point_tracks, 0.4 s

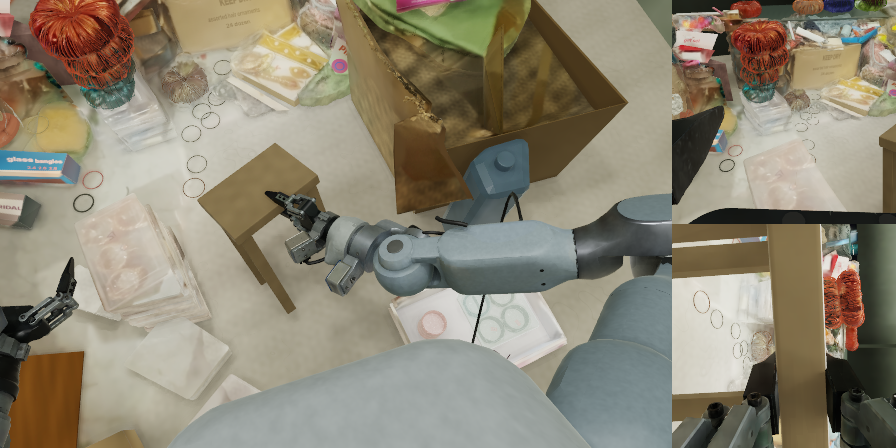R -121 -48 925, -78 -40 49, -20 -58 -79, 23. L -419 50 682, -5 -80 60, 100 -5 1, 101. Camera 1186, 0 -38 -93
0: (320.1, 223.9, 0.866)
1: (275.3, 205.7, 0.942)
2: (268.2, 191.5, 0.907)
10: (4.2, 340.4, 0.610)
11: (79.4, 257.4, 0.683)
12: (-8.4, 261.7, 0.681)

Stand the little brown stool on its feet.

0: (324.1, 241.8, 0.898)
1: (274.8, 209.6, 0.940)
2: (273.3, 204.9, 0.922)
